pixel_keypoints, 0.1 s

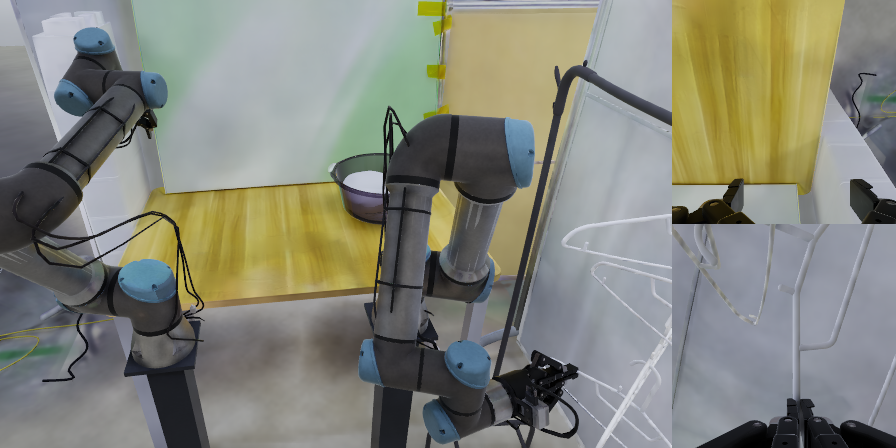R 468 295 937, 92 -19 33, 13 97 20, 5. L -555 -237 1277, -9 52 85, -98 8 -16, 88. Camera 871, 0 -86 -51

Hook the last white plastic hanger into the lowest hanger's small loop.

R684747499731698495732741503 L285323500276372499321369500
